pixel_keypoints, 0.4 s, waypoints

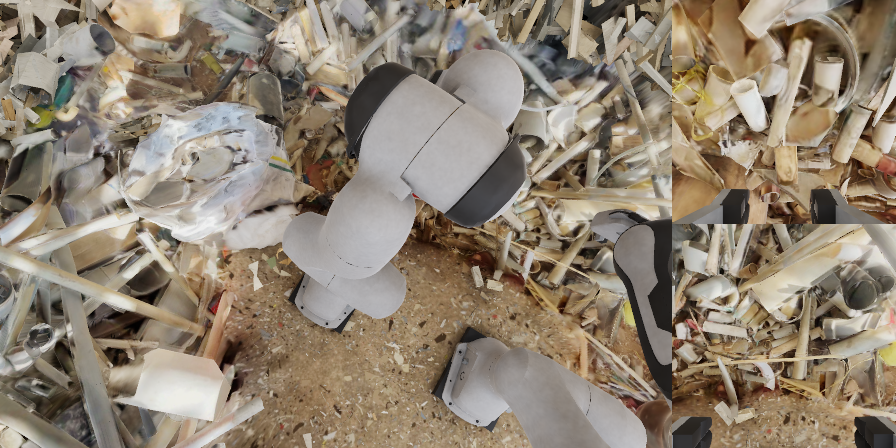R 576 52 722, 1 18 98, 85 52 -11, 78. L 294 -152 968, -17 55 81, 92 38 -7, 35. Camera 1037, 0 -18 -98

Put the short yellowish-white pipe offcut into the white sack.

L618397573610449564589437564
